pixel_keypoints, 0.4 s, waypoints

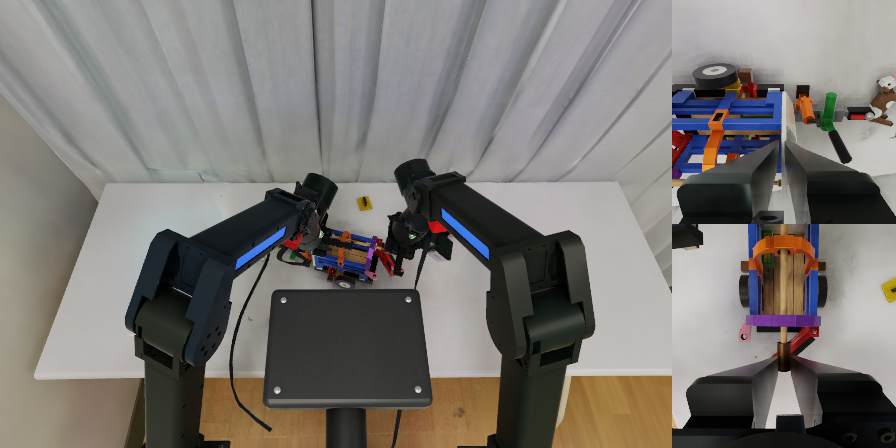R 113 52 812, -24 44 87, 27 -83 49, 11. L -48 50 834, 7 29 96, -96 -23 14, 4. Camera 852, 0 -52 -85

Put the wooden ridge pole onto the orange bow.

R574498501549542505551529498 L470513500473534499482537500
